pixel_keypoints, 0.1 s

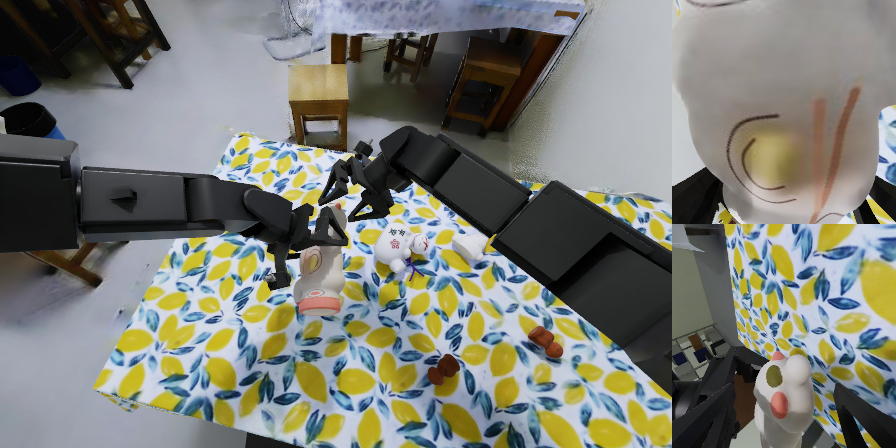R 4 -29 572, -69 53 49, 71 37 60, 77. L -20 41 554, 70 38 60, -71 29 65, 89. Base. Camera 646, 0 -52 -86

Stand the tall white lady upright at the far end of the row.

R550421507483460504520493509 L436496500478539477503526525 B500500500
